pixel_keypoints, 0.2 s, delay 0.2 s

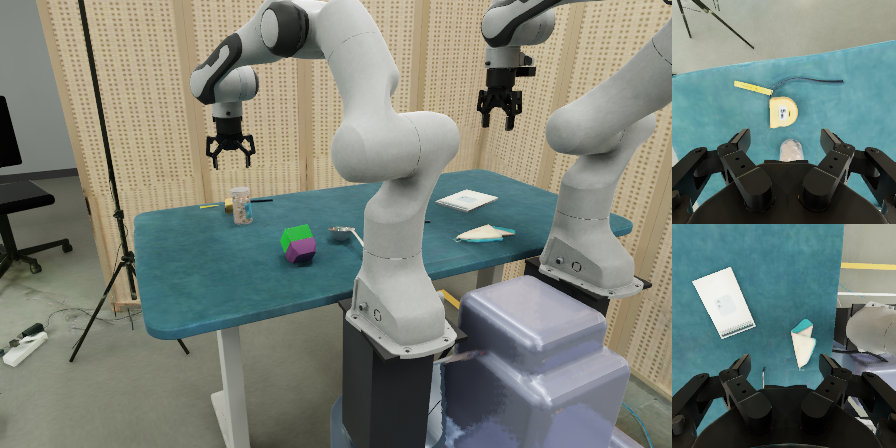R 450 -272 1259, 4 95 32, 40 28 -87, 85. L -322 -178 1399, 0 93 37, 96 -9 24, 85. Camera 500, 0 -93 -37

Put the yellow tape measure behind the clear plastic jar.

L394357501414413501380417501
